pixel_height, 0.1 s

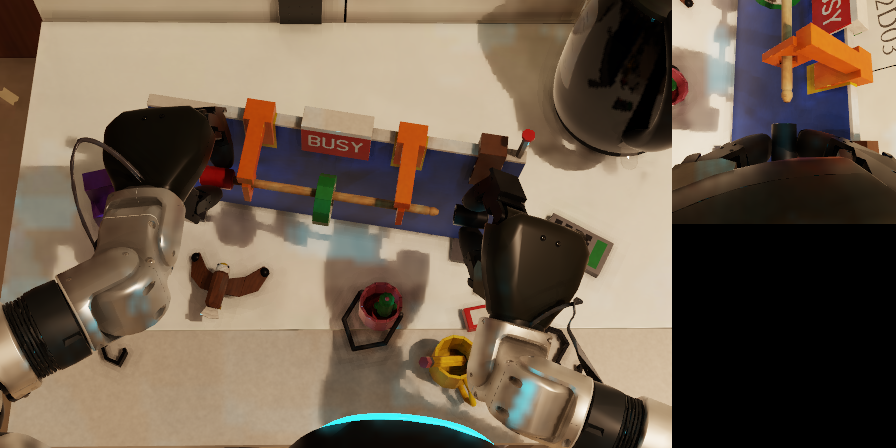R 141 703 314, -40 62 68, 12 -70 71, 16, tips -29 73 125, -26 97 121, -56 44 54. L -93 695 349, 27 94 19, 16 -24 96, 17, tips 6 74 129, 2 96 132, 43 41 59. Camera 871, 2 92 40, 100 -2 0

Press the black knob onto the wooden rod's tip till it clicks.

R470216172501500501484i500500500 L215177176500500500483t500500500i500501500m500500500
